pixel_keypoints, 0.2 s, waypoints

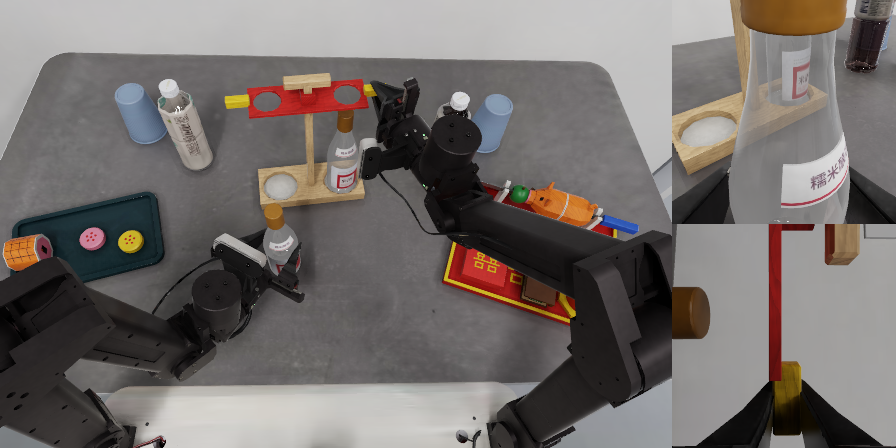R 64 -209 662, -47 -79 40, 3 -46 -89, 14. L -91 32 724, 45 -61 65, 88 44 -20, 58. Camera 747, 3 -46 -89

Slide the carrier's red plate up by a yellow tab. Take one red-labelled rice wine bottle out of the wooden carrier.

R582383500539308491541294510 L405604500456535506438521494
